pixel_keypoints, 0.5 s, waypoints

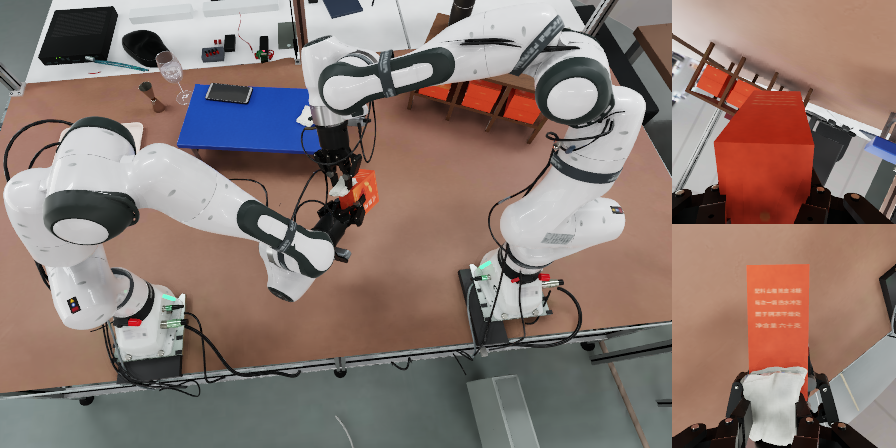R 16 -104 1011, 17 81 56, 82 20 -53, 37. L 51 -74 1068, 51 -68 53, -80 -16 57, 50. Camera 1136, -2 -43 -90

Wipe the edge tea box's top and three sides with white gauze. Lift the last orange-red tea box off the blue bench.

R525361570526421556532423576 L496506499514462489523464510
